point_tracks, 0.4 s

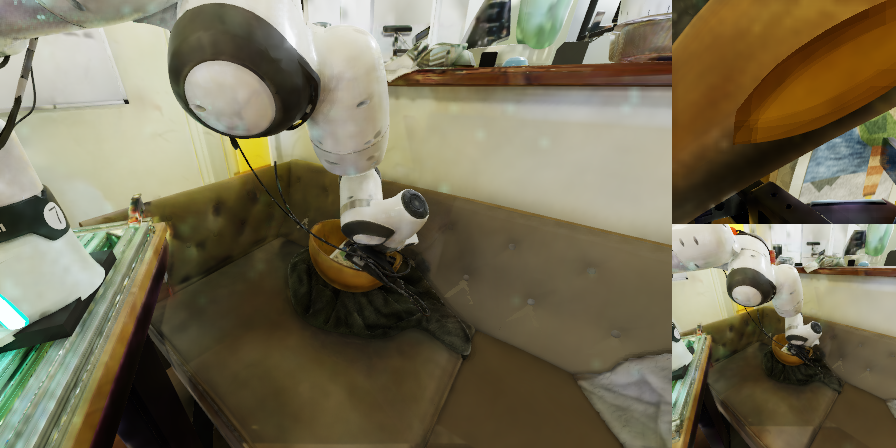R 80 116 839, -23 45 86, -85 -53 5, 88. Camera 609, -2 -88 -48
0: (375.7, 246.6, 0.736)
1: (376.7, 270.9, 0.836)
2: (347.1, 252.2, 0.842)

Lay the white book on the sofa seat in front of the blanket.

0: (375.6, 247.1, 0.738)
1: (376.5, 271.1, 0.839)
2: (347.0, 252.3, 0.844)
